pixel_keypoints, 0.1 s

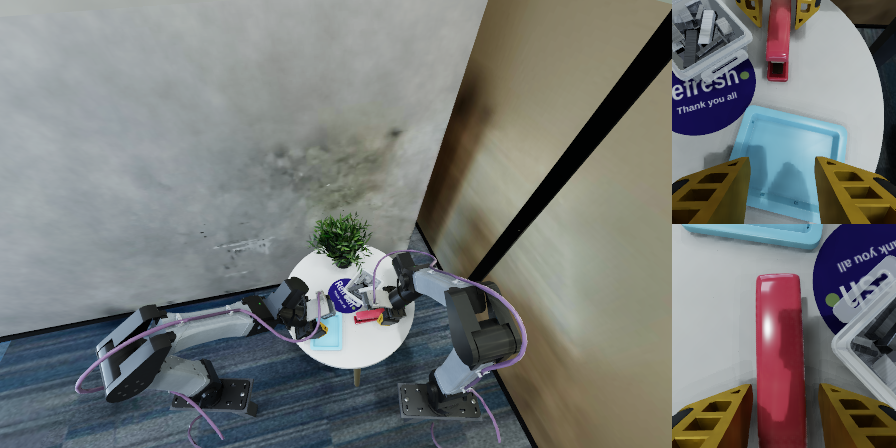R 135 285 878, -51 62 60, -16 -76 64, 40. L -39 291 816, 68 37 64, 22 72 -66, 39. Camera 884, -2 -64 -77

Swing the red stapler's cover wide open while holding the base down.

R567609508541650489536619497 L467629511500649511497625503
